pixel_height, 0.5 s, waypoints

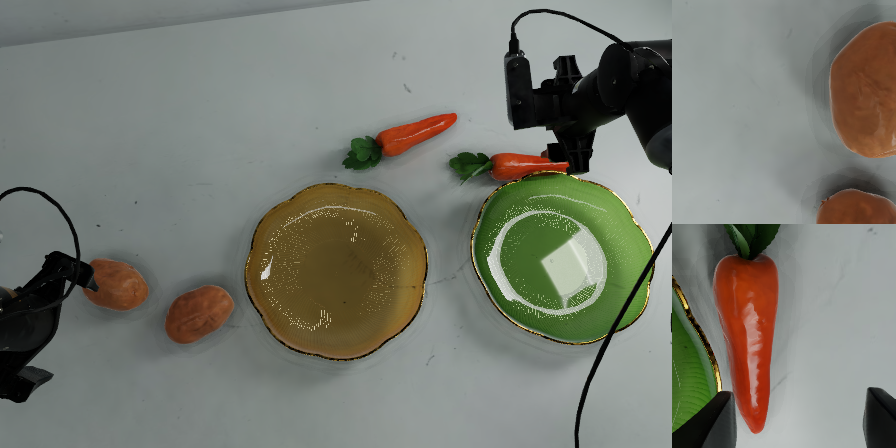R 285 646 383, -2 96 27, -8 -27 96, 54. L -314 633 116, 2 99 11, 38 -11 92, 101. Camera 750, 0 93 36, 100 0 0

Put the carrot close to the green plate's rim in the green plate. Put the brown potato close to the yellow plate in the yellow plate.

R508152053487493479497 L096290069492502492500
